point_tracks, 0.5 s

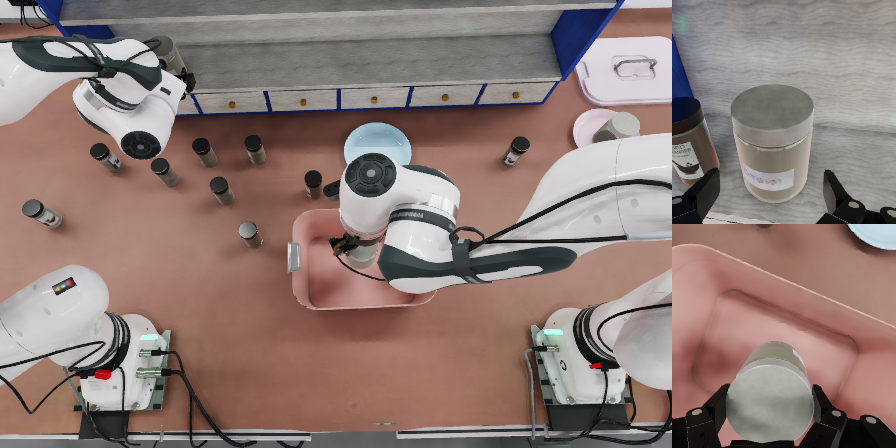R 56 44 911, 1 31 95, 91 -39 12, 71. L -425 -377 1064, -15 -66 74, 99 -16 6, 86. Camera 1045, -1 -35 -94
0: (364.8, 227.3, 0.797)
1: (342.5, 252.7, 0.905)
2: (380.8, 235.9, 0.916)
10: (159.7, 94.8, 0.975)
11: (188.3, 71.0, 1.067)
12: (145.8, 77.0, 1.061)

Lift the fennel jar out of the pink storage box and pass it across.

0: (370.9, 199.2, 0.732)
1: (354.1, 226.9, 0.842)
2: (378.7, 220.7, 0.846)
10: (159.7, 93.9, 0.975)
11: (188.3, 70.1, 1.066)
12: (145.7, 76.1, 1.060)
